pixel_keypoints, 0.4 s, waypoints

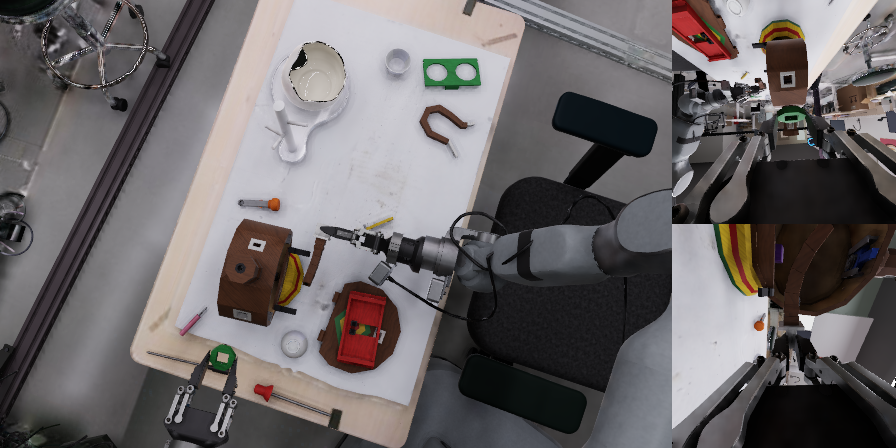R -19 10 941, -95 -25 16, -15 -7 -99, 12. L -177 211 762, 21 -80 57, -97 -23 3, 37. Camera 1037, 1 -13 -99

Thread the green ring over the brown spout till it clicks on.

R545544489483521476482520488 L357824499381700498393705499
